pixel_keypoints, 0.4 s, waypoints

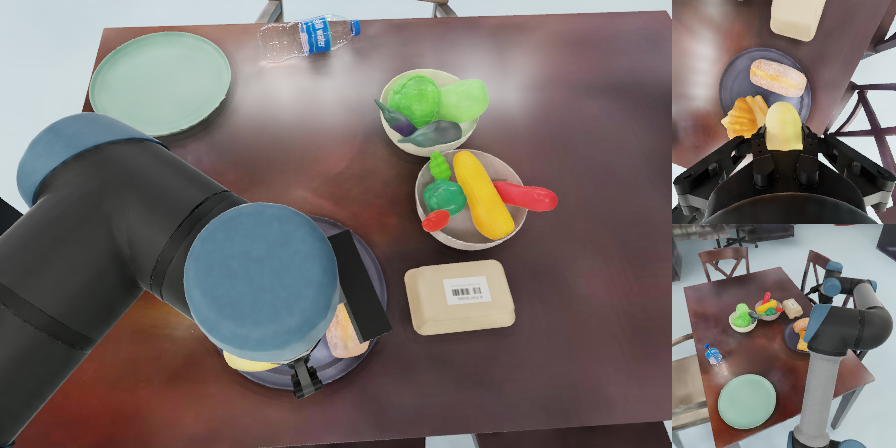R -54 121 484, -7 33 94, 38 88 -28, 47. Camera 630, 1 -45 -89

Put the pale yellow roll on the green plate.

R379434651394481605401508630
